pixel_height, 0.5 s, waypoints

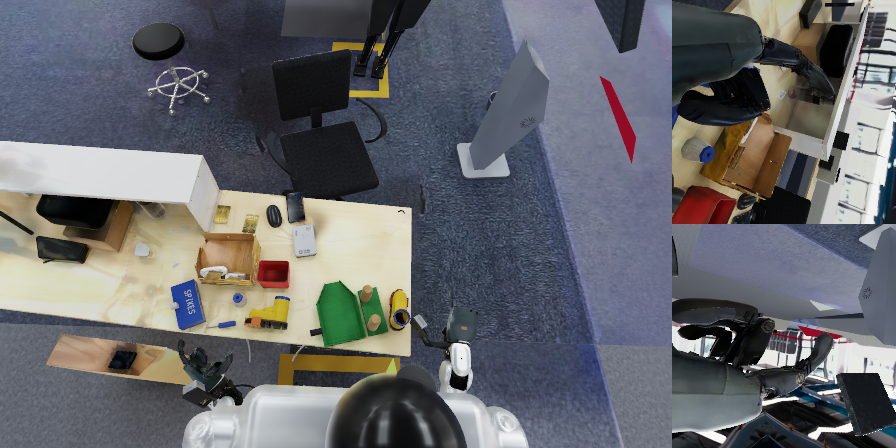R 382 1177 282, 14 82 56, 11 -58 81, 97, tips 24 51 126, -1 198 133, -23 94 76, -48 99 82, -69 120 74. L -351 1083 157, 23 -49 84, 97 3 -25, 120, tips 18 -52 64, 15 -194 135, -18 -101 65, -33 -120 76, -54 -128 64. Camera 1357, 2 89 45, 100 -2 0

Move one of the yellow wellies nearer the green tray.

R441309172498493513499
